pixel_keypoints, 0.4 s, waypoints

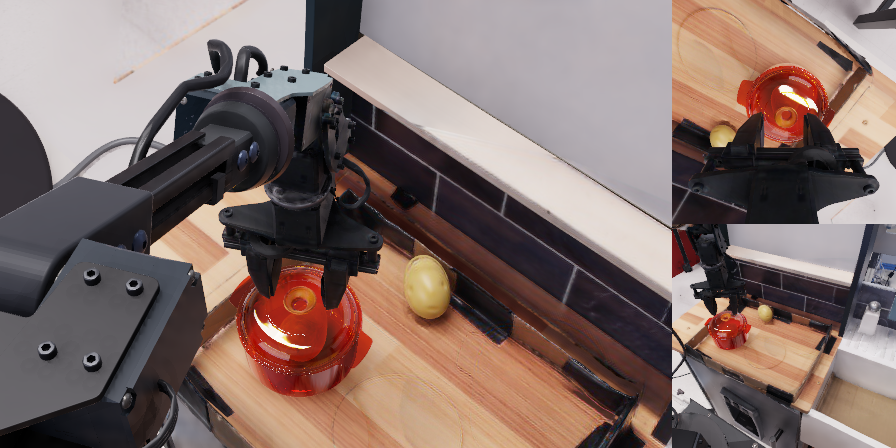R -22 35 620, 0 62 79, -98 -16 13, 33. Camera 597, 0 -62 -79

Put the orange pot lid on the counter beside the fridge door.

R460377485508582487422558488
